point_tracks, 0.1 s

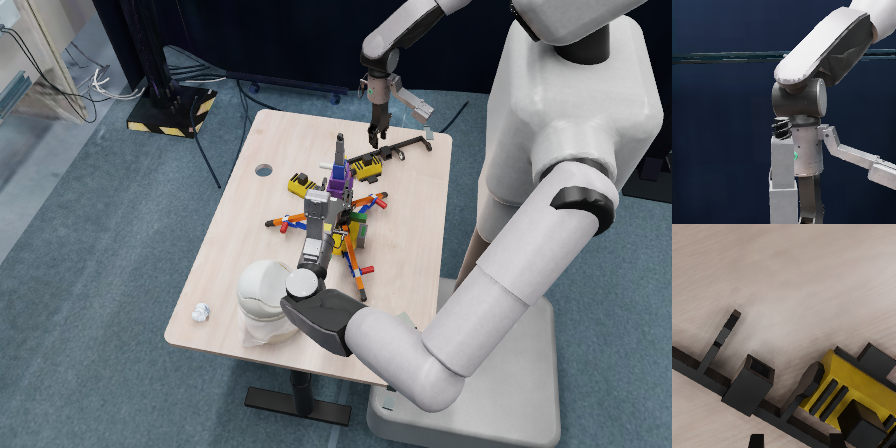R 118 -231 1452, 4 63 78, -55 66 -51, 36. L -2 -81 1127, 21 -79 58, 98 17 -12, 40. Camera 1121, 0 -60 -80
0: (380.4, 103.9, 1.359)
1: (384.4, 133.4, 1.466)
2: (374.0, 145.3, 1.438)
10: (322.6, 230.7, 1.057)
11: (349.0, 188.0, 1.123)
12: (321.4, 183.4, 1.130)

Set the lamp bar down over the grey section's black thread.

0: (384.6, 101.6, 1.369)
1: (389.5, 131.9, 1.474)
2: (377.0, 142.3, 1.449)
10: (322.5, 230.7, 1.057)
11: (349.2, 188.0, 1.123)
12: (321.3, 183.4, 1.130)
